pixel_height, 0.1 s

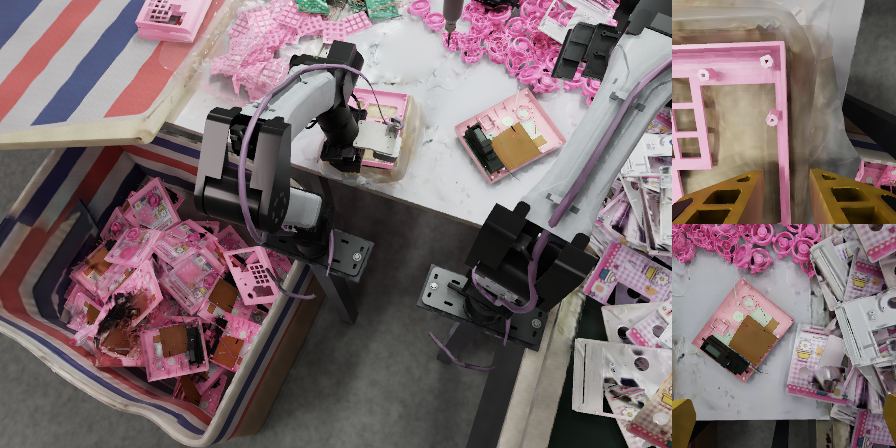R 295 564 414, 16 89 43, 92 2 -39, 94. L -56 819 457, 20 98 -4, -23 0 -97, 24. Camera 863, -11 92 37, 99 12 0

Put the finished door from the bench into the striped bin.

R612077299 L357157050501501500501
